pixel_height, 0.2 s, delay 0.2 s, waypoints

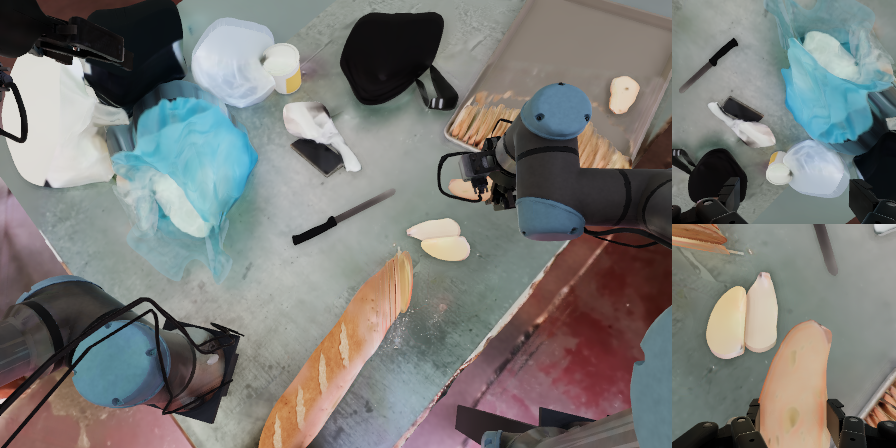R 230 729 368, -1 99 17, -13 -17 98, 56. L -358 353 399, 9 89 44, -98 0 20, 88. Camera 892, -11 92 38, 99 11 0

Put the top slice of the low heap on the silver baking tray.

R504136163497488496501
